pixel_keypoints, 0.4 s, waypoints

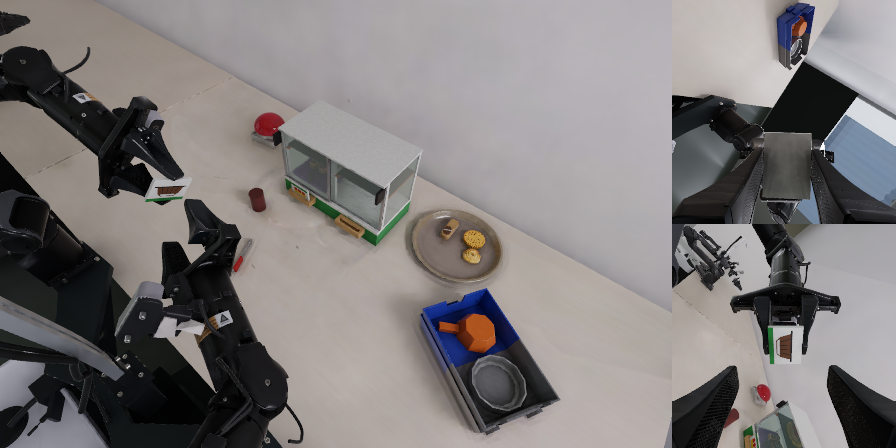R -194 8 469, -49 -75 44, 57 -66 -49, 74. L -232 -56 505, 76 64 5, 58 -65 -50, 39. Camera 698, 0 -63 -78

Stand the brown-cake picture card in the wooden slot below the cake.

R380630500334546502363470497 L261353497338416501325458495
